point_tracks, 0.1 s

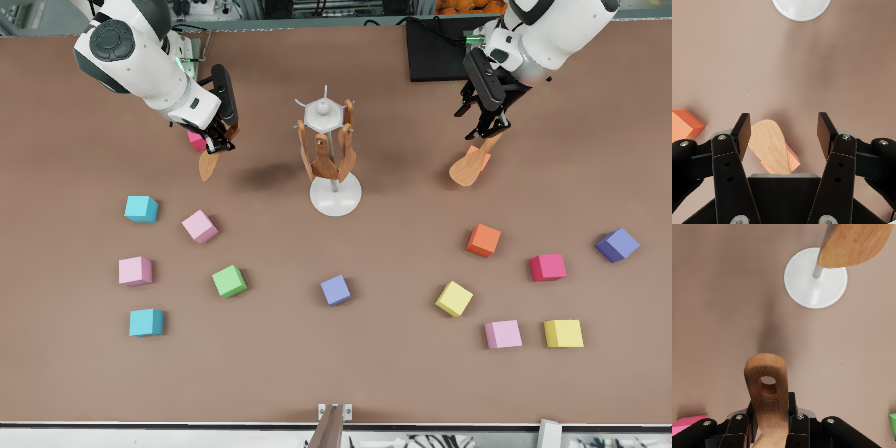R -250 -191 926, 24 23 94, 26 92 -30, 27. L 293 -225 912, -34 38 86, -30 -91 29, 60. Camera 1079, -3 -31 -95
0: (198.2, 115.9, 0.813)
1: (225.9, 132.6, 0.933)
2: (229.5, 150.1, 0.919)
10: (501.5, 89.9, 0.809)
11: (458.1, 110.8, 0.924)
12: (471.8, 140.2, 0.901)

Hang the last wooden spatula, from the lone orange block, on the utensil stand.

0: (207.5, 105.3, 0.787)
1: (243.0, 129.4, 0.897)
2: (243.2, 137.3, 0.891)
10: (510.9, 80.4, 0.817)
11: (472.0, 104.5, 0.937)
12: (490.2, 131.6, 0.913)
